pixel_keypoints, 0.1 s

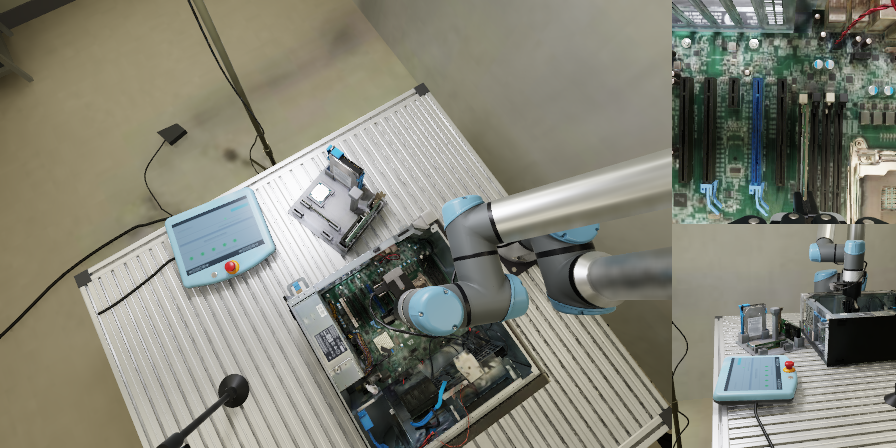R 162 210 788, 0 24 97, 85 -51 13, 3. Camera 896, 0 -24 -97

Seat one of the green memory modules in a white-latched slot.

R574624505560625505566620504
